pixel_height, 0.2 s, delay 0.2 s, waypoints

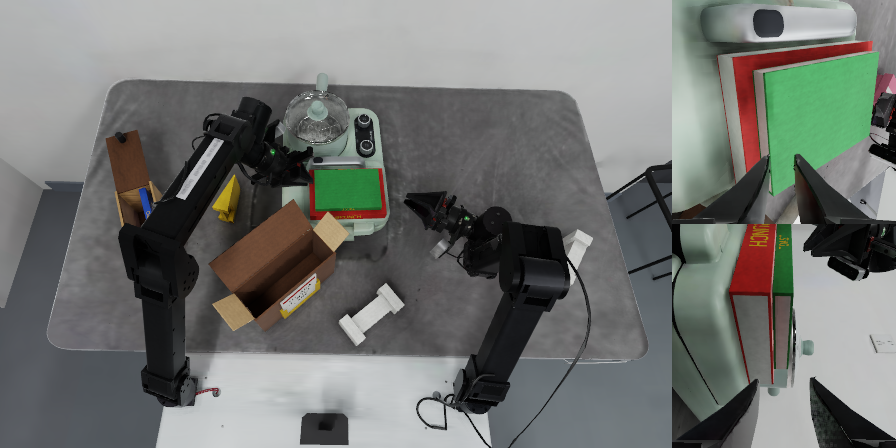R 202 814 406, -90 1 44, -2 -100 -2, 29. L -36 774 425, 65 76 3, 76 -65 0, 12. Camera 941, 4 92 39, 100 -4 0

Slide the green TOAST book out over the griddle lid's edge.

R411199125499502500501 L307182168498500498499
